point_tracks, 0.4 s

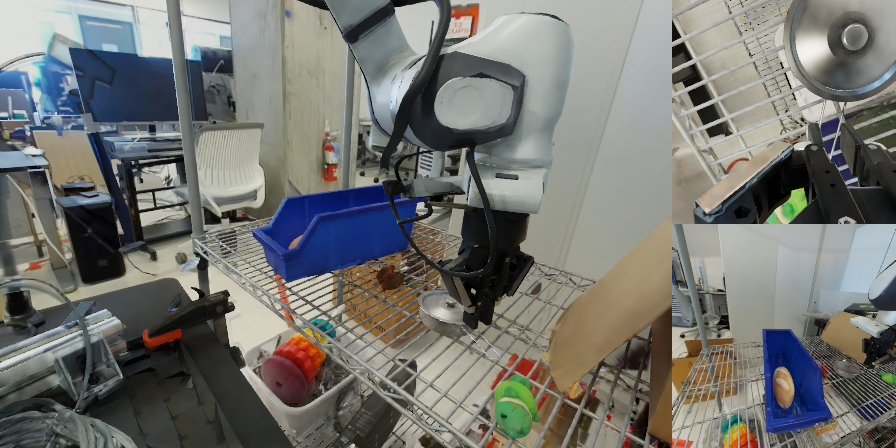R 190 123 461, -1 94 35, 93 -12 34, 20. Camera 333, 3 -94 -35
0: (492.5, 232.8, 0.419)
1: (465.7, 319.0, 0.454)
2: (489.1, 312.8, 0.467)

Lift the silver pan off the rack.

0: (496.0, 248.6, 0.428)
1: (457.6, 331.7, 0.462)
2: (499.1, 326.3, 0.477)
